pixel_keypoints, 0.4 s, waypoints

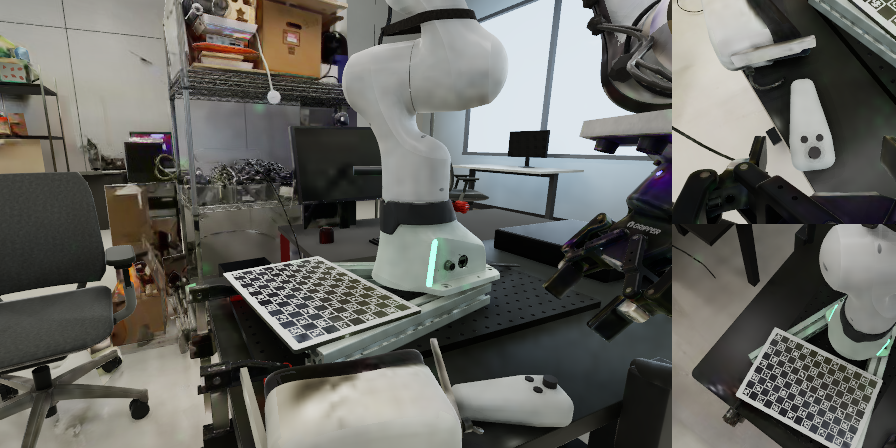R 234 88 366, -61 76 23, 12 -20 97, 88. Camera 273, 0 -98 -21

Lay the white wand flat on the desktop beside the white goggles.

R816488509749663513698592509
